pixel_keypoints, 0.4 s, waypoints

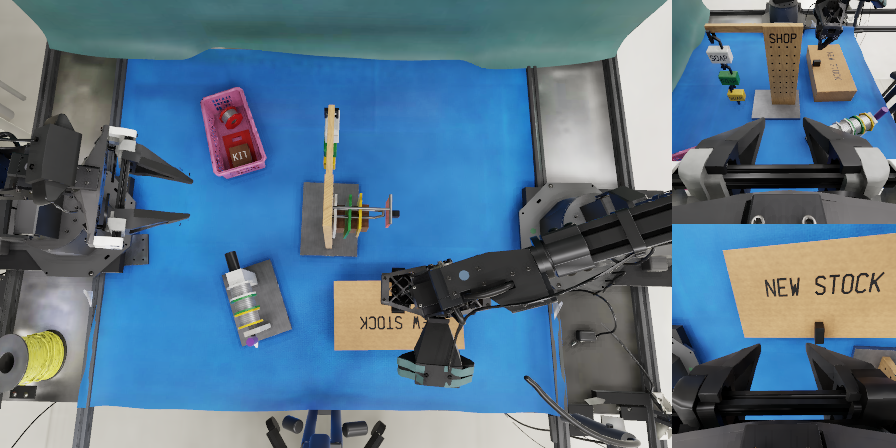R 151 113 643, 12 21 97, -99 -3 13, 50. L -212 -37 536, 90 11 43, -3 98 -19, 42. Camera 771, 1 -19 -98

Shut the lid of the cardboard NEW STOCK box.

R630584440619617452577596438 L241440501342491502347430500
